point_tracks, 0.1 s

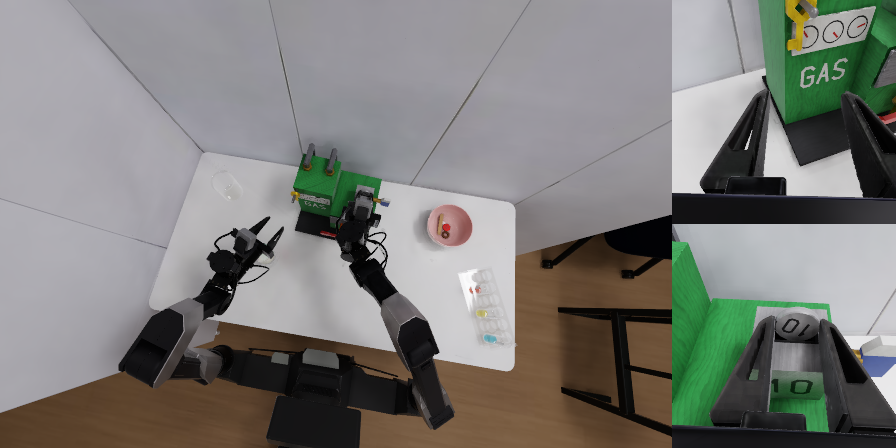R 84 -80 793, 23 -85 46, 97 23 -6, 27. L -179 3 793, 56 -74 38, 82 54 -16, 49. Camera 952, 0 -27 -96
0: (356.8, 232.4, 0.738)
1: (357.1, 194.3, 0.795)
2: (373.1, 198.0, 0.792)
10: (245.0, 257.6, 0.747)
11: (283.2, 231.6, 0.787)
12: (264.1, 218.4, 0.798)

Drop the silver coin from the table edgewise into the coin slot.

0: (356.6, 233.0, 0.744)
1: (358.9, 195.6, 0.801)
2: (370.6, 198.3, 0.798)
10: (244.9, 257.6, 0.747)
11: (283.2, 231.6, 0.787)
12: (264.1, 218.3, 0.798)
